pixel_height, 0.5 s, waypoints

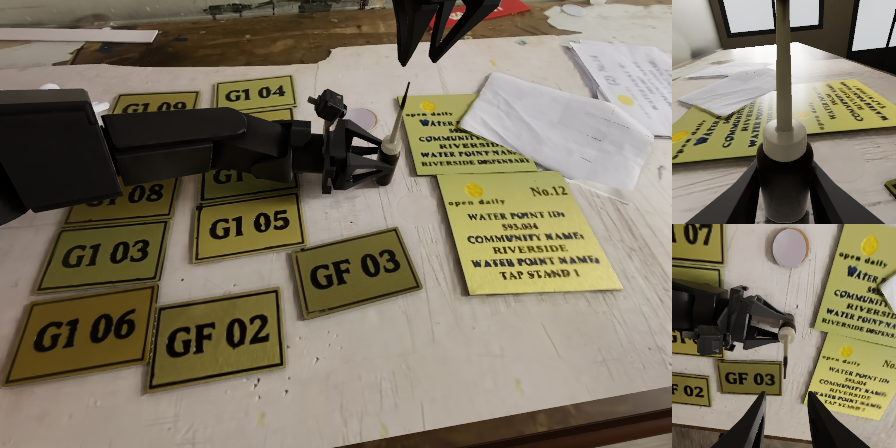R 86 170 301, -6 100 7, 96 4 26, 31. L 74 337 311, 99 10 2, 1 8 -100, 36. Base. Camera 386, 1 86 50, 100 -1 0

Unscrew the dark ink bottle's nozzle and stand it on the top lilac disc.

R405087171499500501494 L384158049501500500484 B500500500
